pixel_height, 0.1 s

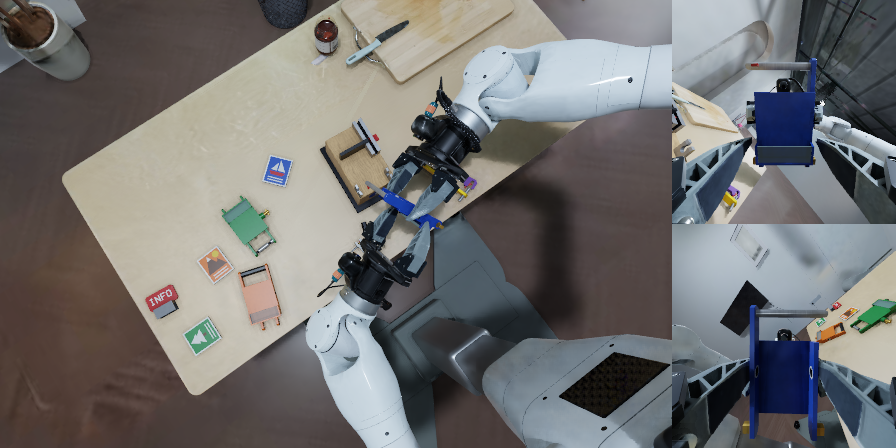R 113 665 143, -62 21 -75, -40 74 54, 66. L 130 686 127, 50 -31 81, 40 -74 -54, 79. Camera 903, 0 99 17, 100 0 0

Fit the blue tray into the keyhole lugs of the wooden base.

R403205238500500500459 L414214219500500500500
